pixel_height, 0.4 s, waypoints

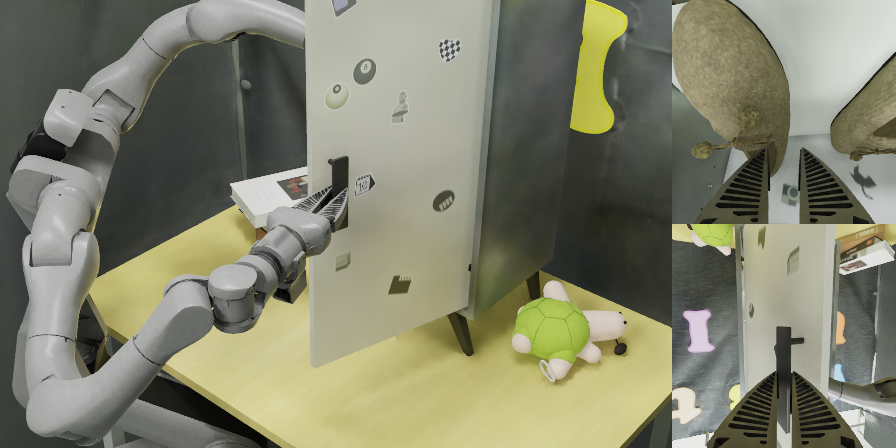R 2 897 1541, 44 -1 90, -90 1 44, 16. L 279 1001 1971, 57 66 49, -65 0 76, 39. Camera 1419, 0 53 85, 100 0 0

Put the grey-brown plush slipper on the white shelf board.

R339197520500501501495 L468134422500499499501
